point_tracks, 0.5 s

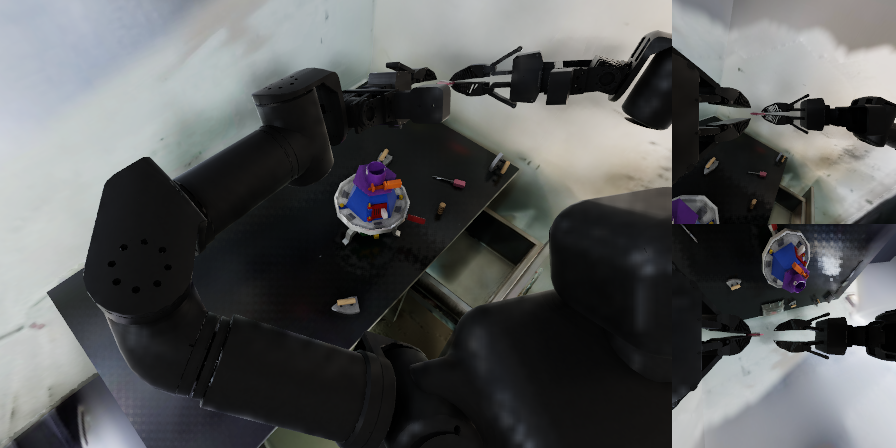R 233 -274 707, -89 -11 45, -12 -88 -45, 2. L 167 -253 677, 66 -40 64, 11 89 44, 19. Camera 767, 1 -56 -83
0: (527.3, 77.1, 0.653)
1: (457.1, 87.3, 0.712)
2: (457.5, 74.9, 0.702)
10: (389.8, 97.9, 0.601)
11: (426.9, 97.2, 0.686)
12: (427.0, 75.1, 0.669)

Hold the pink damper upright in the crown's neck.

0: (528.4, 76.1, 0.652)
1: (458.0, 85.4, 0.710)
2: (458.4, 74.3, 0.701)
10: (391.5, 96.9, 0.605)
11: (428.0, 96.1, 0.690)
12: (428.1, 74.3, 0.673)
